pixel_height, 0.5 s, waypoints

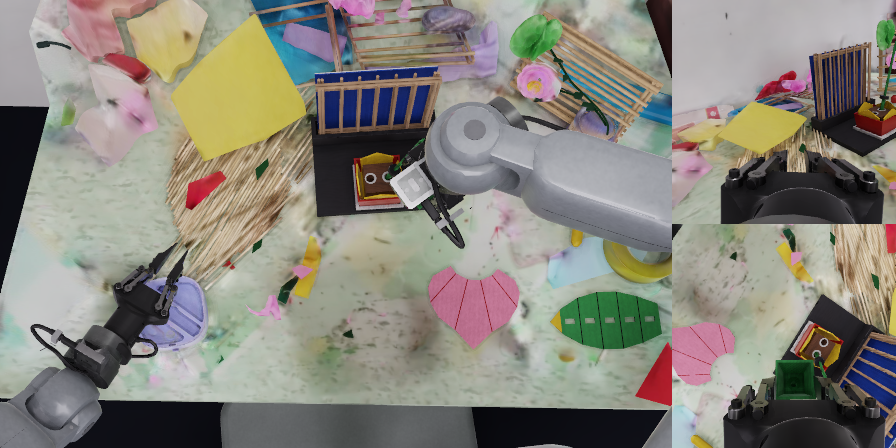R 126 1065 370, -4 98 18, -59 -17 79, 43. L -243 1175 303, 44 29 85, 86 13 -49, 21. Camera 1326, 0 96 28, 100 0 0

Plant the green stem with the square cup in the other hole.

R358156186459528521487 L179252151500500500501
